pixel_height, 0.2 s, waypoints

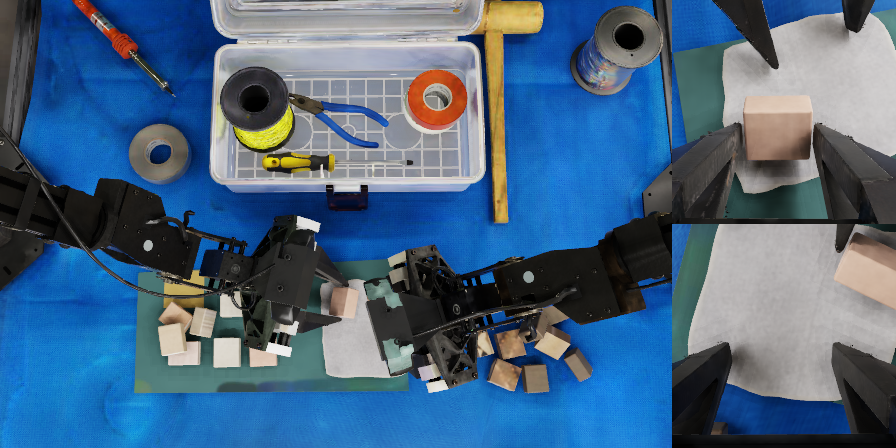R 62 765 29, -51 85 -15, -28 1 96, 52. L -4 757 64, 77 61 -18, -21 -1 -98, 33. Camera 785, -1 98 20, 100 1 0

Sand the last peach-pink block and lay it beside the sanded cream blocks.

R393328025501500497501 L334295044501500503467
